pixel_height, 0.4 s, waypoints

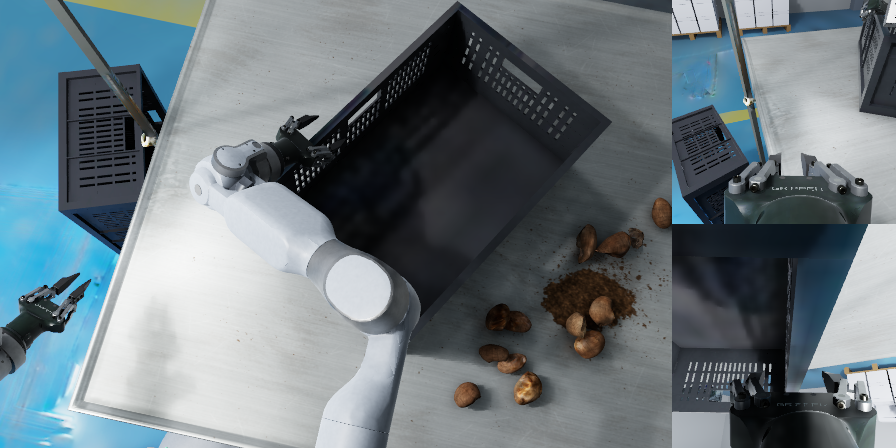R -14 1149 533, 59 56 59, -72 2 70, 70. L -478 1176 239, 37 59 72, 88 2 -47, 24. Camera 1350, 0 96 28, 100 0 0

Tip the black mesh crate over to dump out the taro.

R328126276500500500501 L082279175500500500501
